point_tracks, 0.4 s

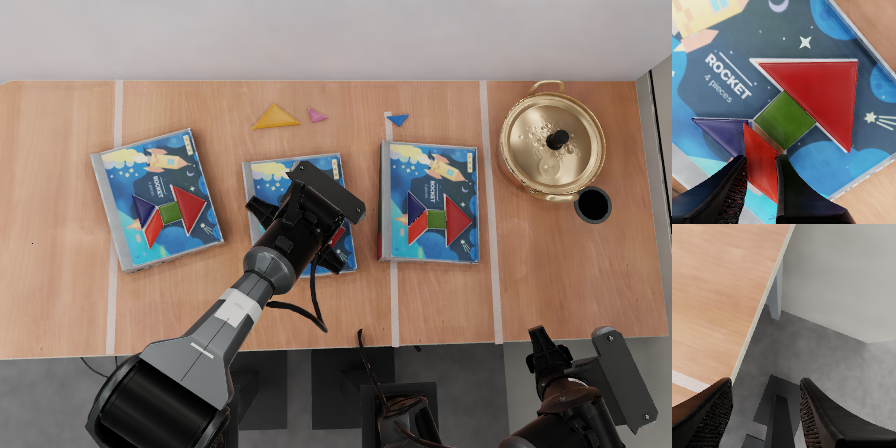R 306 211 747, 27 5 96, 36 92 -15, 43. L -68 25 815, -17 14 98, 80 60 5, 20. Camera 853, 7 -19 -98
0: (568.2, 397.5, 0.632)
1: (545.9, 353.7, 0.752)
2: (564.9, 396.8, 0.742)
10: (299.6, 230.5, 0.698)
11: (301.9, 248.4, 0.816)
12: (281.0, 232.9, 0.814)

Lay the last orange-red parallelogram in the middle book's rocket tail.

0: (568.0, 397.6, 0.632)
1: (545.5, 353.5, 0.752)
2: (564.8, 397.1, 0.742)
10: (299.6, 232.7, 0.703)
11: (299.2, 250.2, 0.820)
12: (282.3, 237.6, 0.818)
